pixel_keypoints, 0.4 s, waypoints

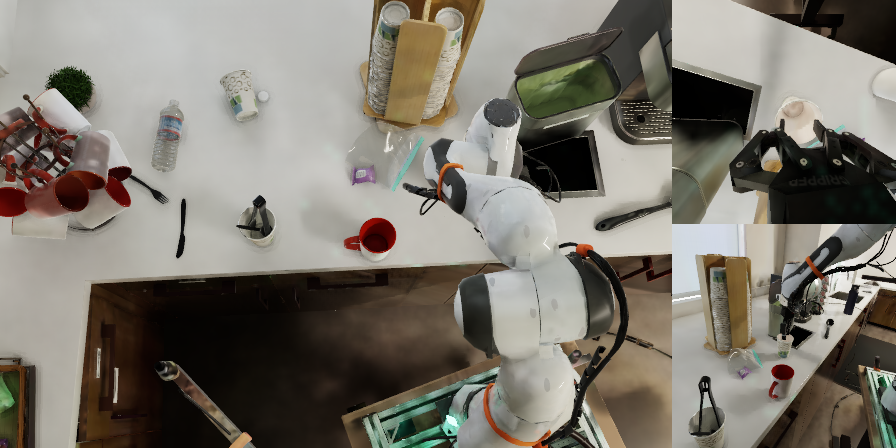R 312 -116 1484, 0 28 96, -95 30 -8, 51. Camera 1517, 0 -28 -96

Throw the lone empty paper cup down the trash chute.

R637403508639425507615436508
